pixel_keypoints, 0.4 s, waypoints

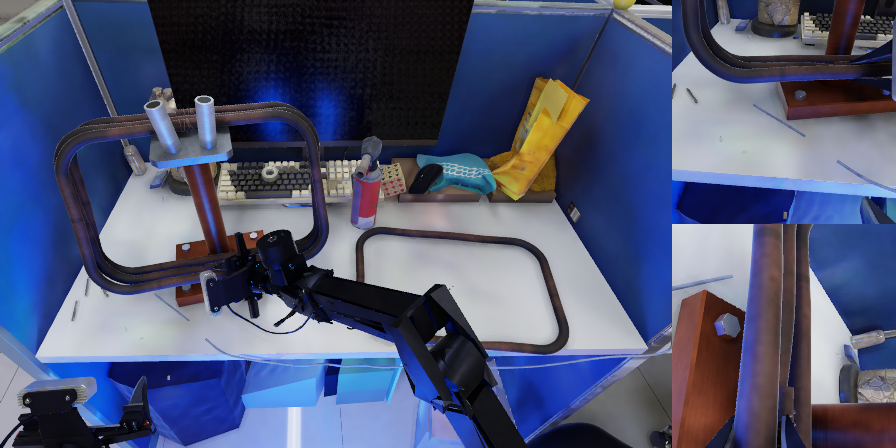R -231 98 776, -86 -1 52, -13 -97 -23, 19. L -329 235 566, -7 -52 85, 100 -7 4, 88. Camera 719, 4 -70 -72

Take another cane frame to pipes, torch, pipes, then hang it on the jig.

R431582502386582498384567504 L232865500
